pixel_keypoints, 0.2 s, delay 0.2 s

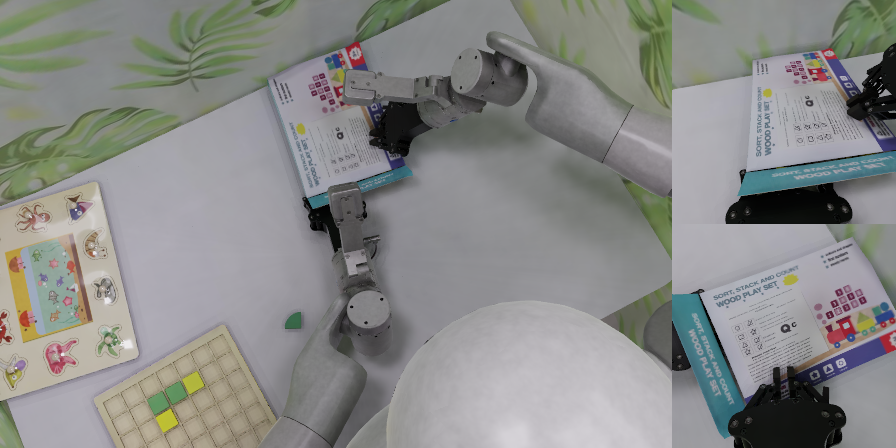R 66 -136 1146, -52 19 83, 1 -97 23, 8. L -9 -54 1156, -22 -75 62, 97 -24 7, 24. Camera 1124, 0 -26 -97

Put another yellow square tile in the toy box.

R589341505544393505543365506 L513541497512448497478461497
